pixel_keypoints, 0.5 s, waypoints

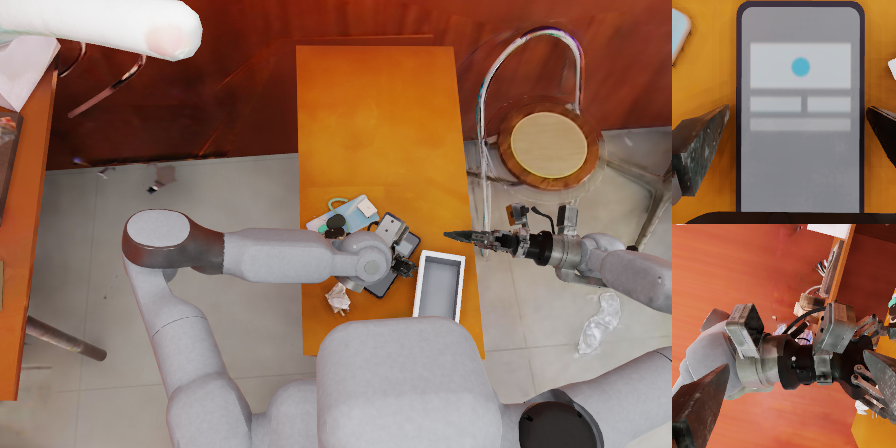R 224 19 1159, -99 -15 0, 0 3 100, 87. L 124 66 1331, 25 1 97, 82 53 -22, 87. Camera 1273, -1 -37 -93

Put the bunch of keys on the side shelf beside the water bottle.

R673528500619514497608515502 L540532466572551468528510470
